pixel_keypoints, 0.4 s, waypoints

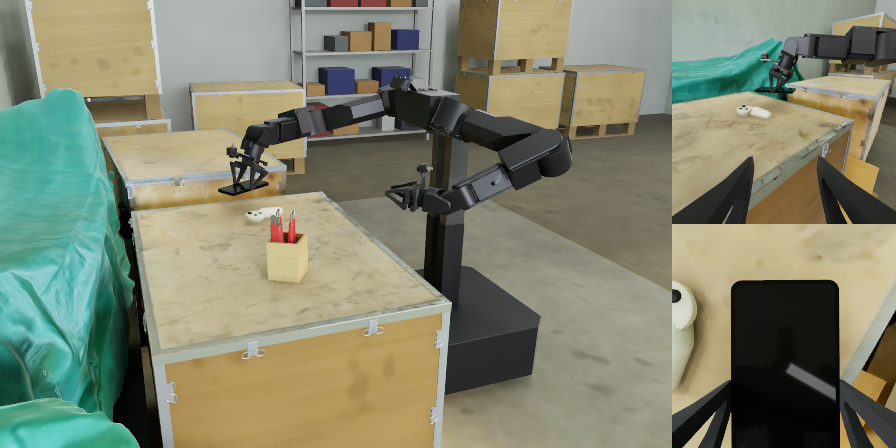R -304 -132 1959, -27 96 1, -77 -22 60, 78. L 168 -98 1782, -91 -22 36, 42 -31 85, 49. Base. Camera 628, 0 -94 -34

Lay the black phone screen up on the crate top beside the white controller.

R419389500417444502400438498 L593463500559446502551457498 B500506512
